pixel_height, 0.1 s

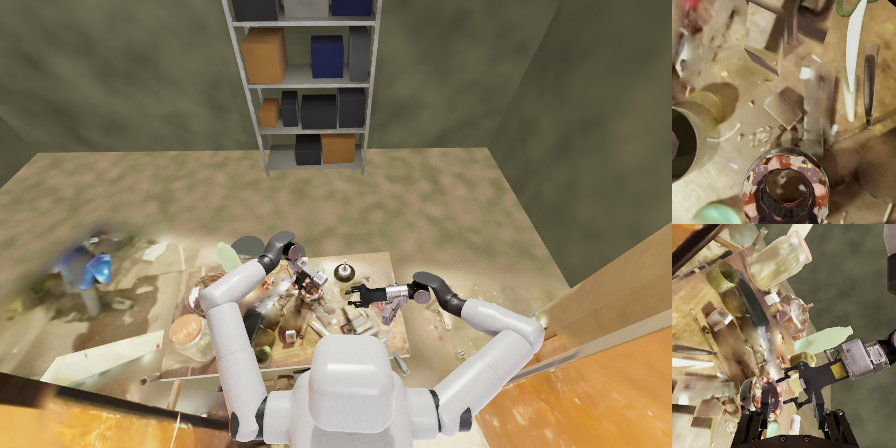R 55 976 430, -97 25 1, -21 -83 52, 40. L -124 1102 553, 22 97 -8, -62 8 -78, 41. Camera 1198, 0 78 62, 100 0 0

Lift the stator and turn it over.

R352301228505496504499 L310282097501505505499
